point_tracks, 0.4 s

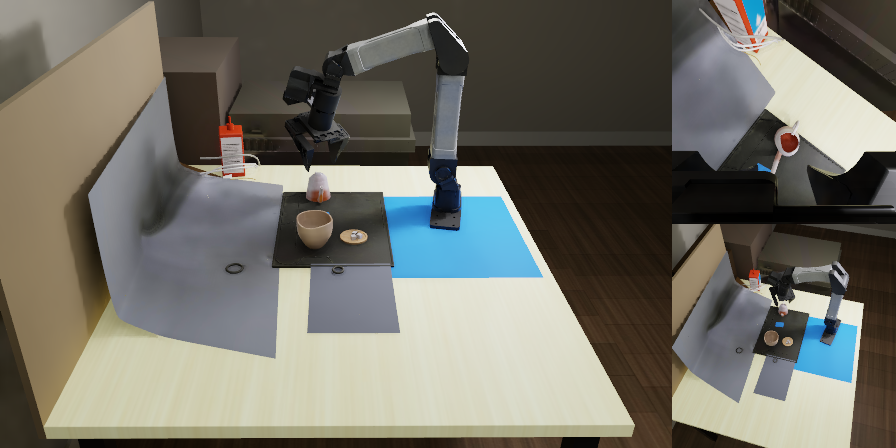R -36 -148 1570, -24 65 72, 80 -29 53, 74. Camera 723, 0 -88 -47
0: (332.9, 125.3, 1.483)
1: (305.1, 167.7, 1.545)
2: (336.6, 158.3, 1.595)

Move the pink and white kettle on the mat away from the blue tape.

0: (335.1, 131.6, 1.501)
1: (307.2, 173.0, 1.563)
2: (338.3, 163.6, 1.613)
